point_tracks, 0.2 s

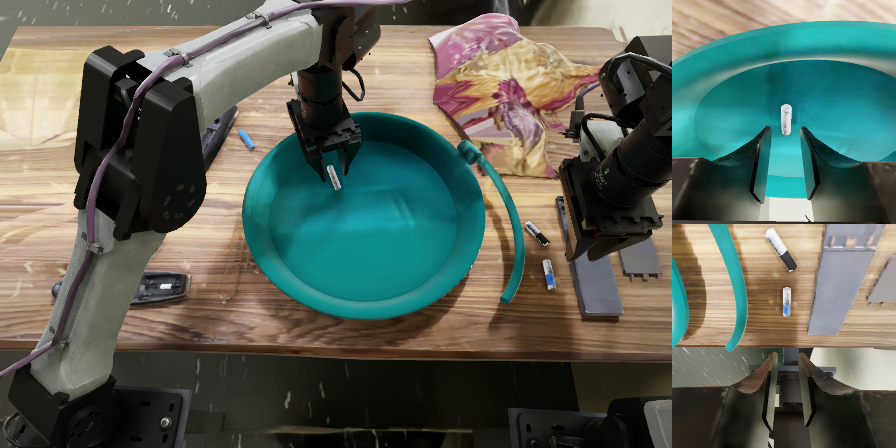R 310 31 531, 2 44 90, 100 1 -3, 22. L -6 -88 667, 2 43 90, 95 -29 12, 31. Camera 599, -2 -43 -90
0: (641.9, 202.8, 0.423)
1: (564.7, 248.8, 0.531)
2: (598.7, 249.0, 0.530)
10: (329.4, 118.6, 0.559)
11: (347.1, 164.0, 0.670)
12: (316.5, 173.0, 0.664)

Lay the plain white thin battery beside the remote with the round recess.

0: (641.9, 202.8, 0.423)
1: (564.7, 248.7, 0.531)
2: (598.7, 248.9, 0.530)
10: (329.9, 124.6, 0.571)
11: (347.2, 168.3, 0.682)
12: (317.2, 177.1, 0.676)
